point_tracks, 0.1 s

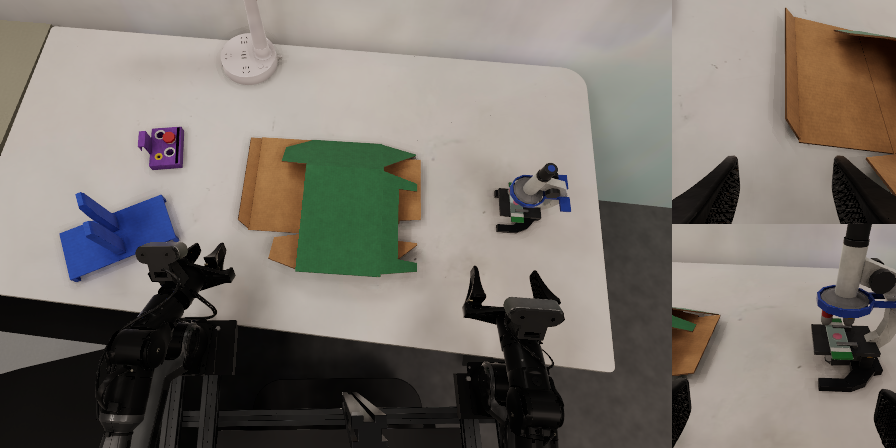R 301 95 741, 5 -80 60, 100 8 1, 100. L -246 50 800, 20 -57 80, 96 -2 -26, 48. Camera 878, 0 -34 -94
0: (519.3, 342.2, 0.668)
1: (471.7, 274.6, 0.740)
2: (538.3, 279.6, 0.741)
10: (176.5, 294.0, 0.704)
11: (224.2, 250.1, 0.791)
12: (192.8, 250.3, 0.809)

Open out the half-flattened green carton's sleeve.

10: (181.9, 291.6, 0.704)
11: (232.1, 250.0, 0.789)
12: (204.3, 254.8, 0.816)
